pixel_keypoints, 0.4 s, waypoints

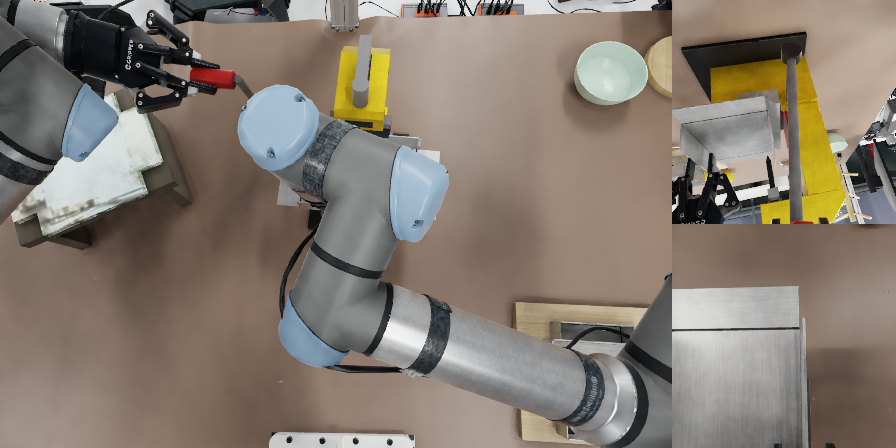R 26 -26 673, 26 20 94, -11 98 -18, 32. L -179 -205 588, 90 12 41, 10 -99 6, 28. Camera 833, -5 -23 -97

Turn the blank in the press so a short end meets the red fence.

R497447511518469505517487513 L279247500376257501372311500
